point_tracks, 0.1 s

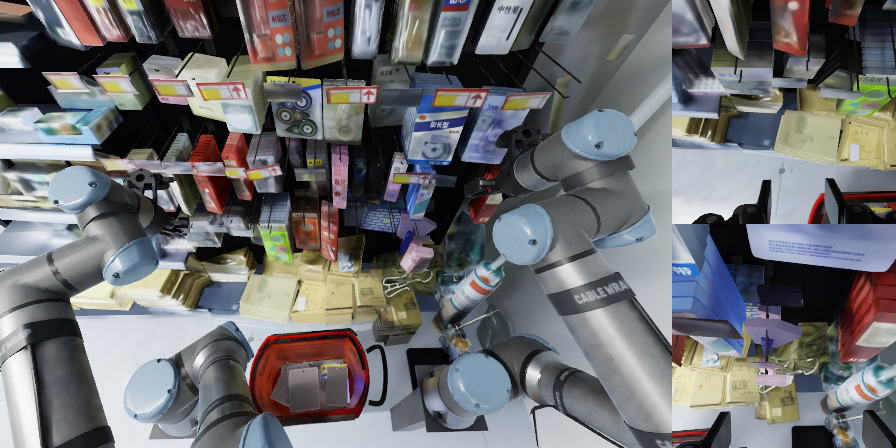R 371 -68 701, -2 19 98, 100 0 2, 88. L -419 20 736, -6 24 97, 100 -2 7, 41. Camera 1662, 1 -63 -78
0: (516.3, 180.1, 0.584)
1: (463.7, 196.7, 0.700)
2: (506.5, 196.7, 0.703)
10: (148.9, 219.7, 0.620)
11: (187.7, 231.3, 0.738)
12: (163.6, 231.9, 0.734)

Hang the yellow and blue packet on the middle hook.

10: (194.5, 257.6, 0.683)
11: (219.6, 265.5, 0.800)
12: (197.9, 265.9, 0.792)
